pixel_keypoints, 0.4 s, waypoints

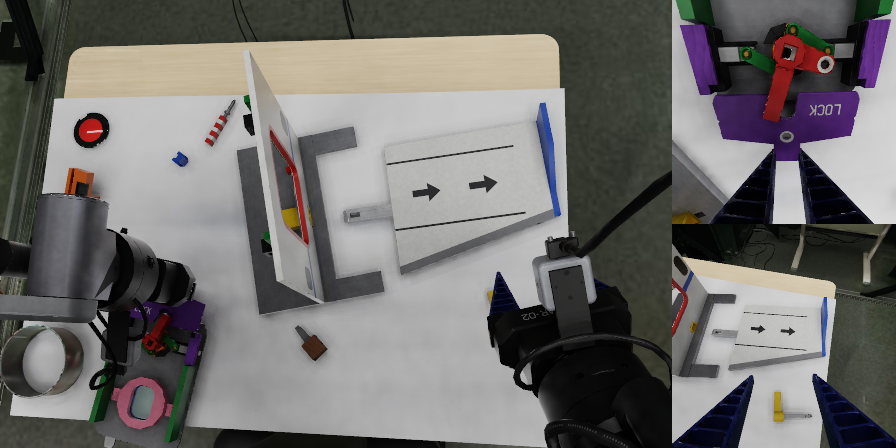R 204 51 638, -8 -57 82, 97 -24 -8, 60. L -233 82 862, 9 20 97, -97 -20 13, 24. Camera 856, -13 -21 -97

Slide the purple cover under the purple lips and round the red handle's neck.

R738698500653586500732557500 L301575499329587498343591501
